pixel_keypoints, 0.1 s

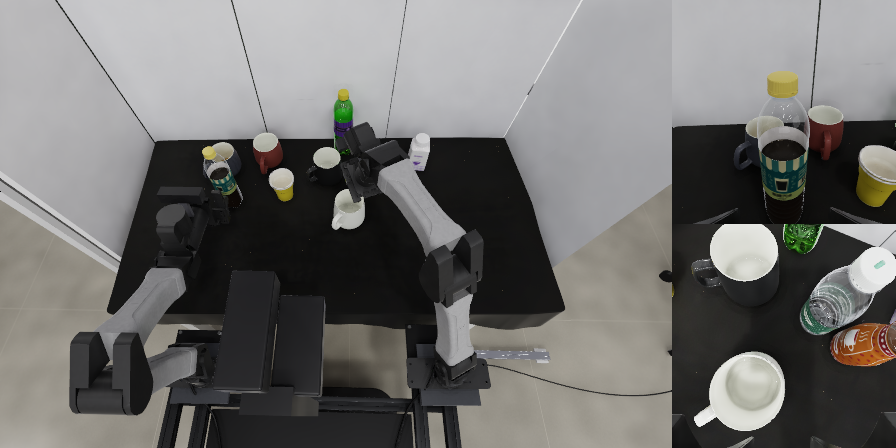R 82 -72 934, -8 3 100, 93 -35 8, 46. L -325 -62 926, 3 -77 64, 100 2 -3, 74. Camera 934, -2 -48 -88

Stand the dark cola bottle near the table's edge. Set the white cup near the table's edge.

R538448513520462512540451511 L365513509395459508360459508
